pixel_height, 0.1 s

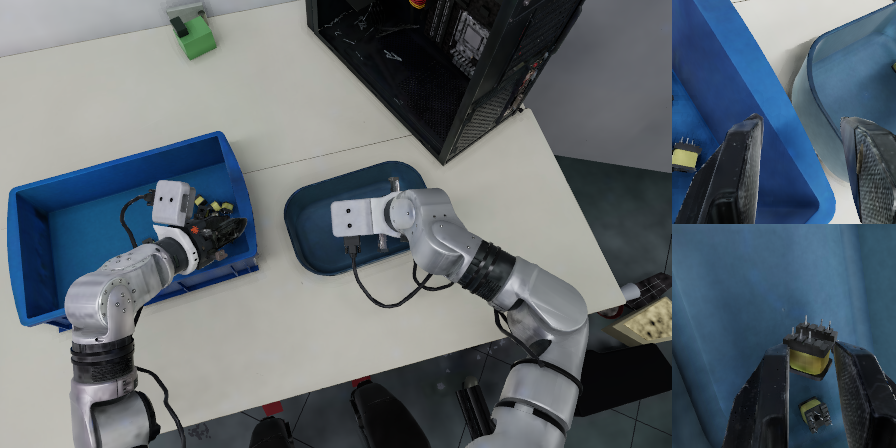R 53 680 281, -33 88 33, -9 -38 92, 15. L -153 633 252, 52 57 64, 84 -46 -28, 33. Camera 761, 0 93 37, 100 0 0

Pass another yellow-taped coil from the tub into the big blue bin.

R334225116511473533485 L271235142496523465501
